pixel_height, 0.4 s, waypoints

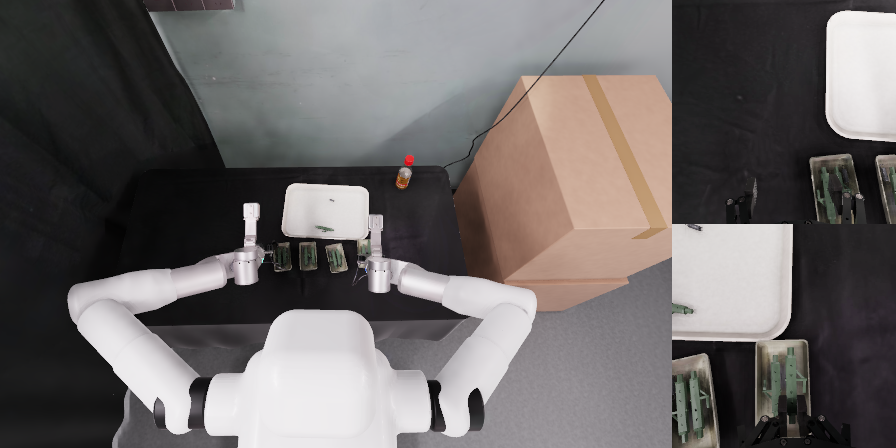R 128 1134 449, 1 84 55, 100 0 -1, 9. L -224 1091 467, -4 81 58, 100 0 7, 70. Camera 1184, 1 90 45, 100 -1 0

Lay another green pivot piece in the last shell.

R369258037500500500493 L262245093500500500501
